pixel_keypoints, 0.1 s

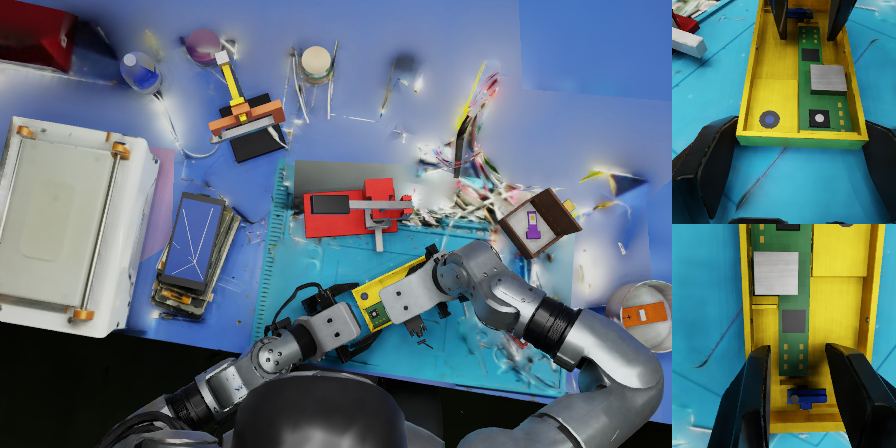R 118 94 850, -27 25 93, -42 -90 12, 29. L 42 126 853, 78 -30 55, 44 89 -13, 68. Camera 873, 1 -14 -99

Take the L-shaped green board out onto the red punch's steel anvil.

R617577505587619504573579504 L462679500540662501517595499
